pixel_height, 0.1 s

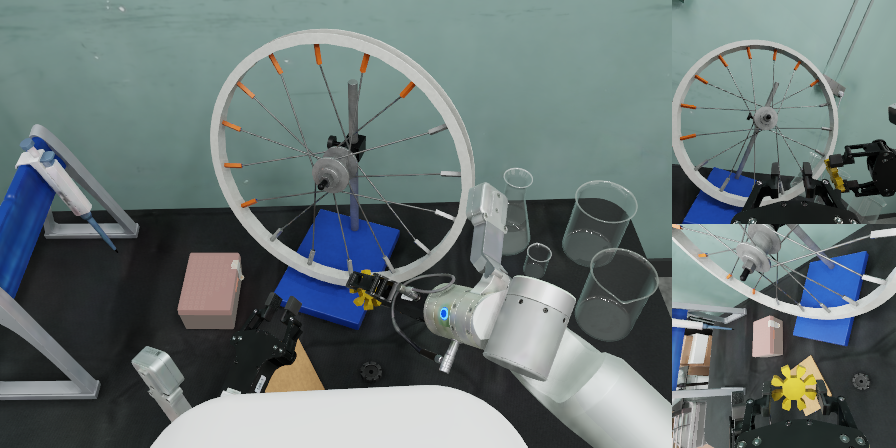R 27 671 496, -52 58 62, 74 67 -1, 49. L -87 677 478, 39 -27 88, 78 -40 -48, 26. Camera 890, -2 74 67, 100 3 0

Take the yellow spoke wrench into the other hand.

R362285234500507509487 L296310217499502491498
